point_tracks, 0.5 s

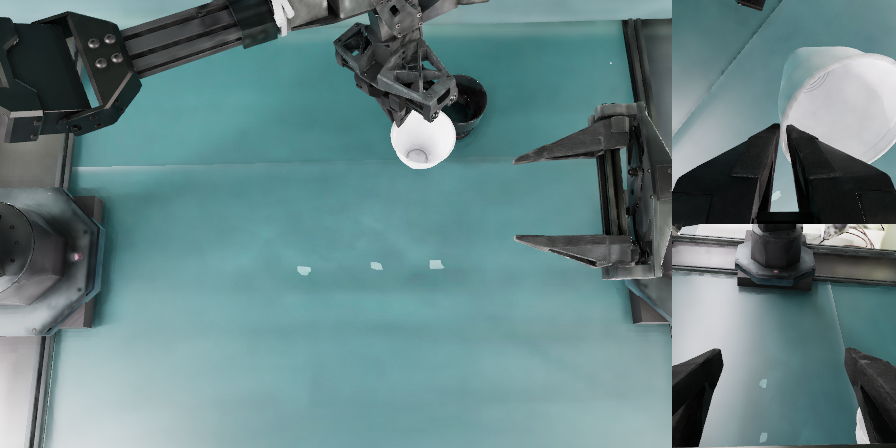R 175 -23 528, -98 5 20, -2 -99 15, 64. L 81 -137 730, 22 47 86, 68 56 -48, 2. Camera 811, -2 -26 -97
0: (675.1, 189.9, 0.504)
1: (533.0, 244.7, 0.522)
2: (526.5, 152.9, 0.534)
10: (386.8, 44.2, 0.627)
11: (407.1, 118.4, 0.725)
12: (394.3, 110.1, 0.735)

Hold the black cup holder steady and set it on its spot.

0: (626.6, 172.1, 0.494)
1: (484.8, 224.3, 0.544)
2: (481.6, 140.5, 0.547)
10: (353.1, 65.8, 0.562)
11: (382.5, 142.4, 0.660)
12: (368.5, 133.7, 0.670)
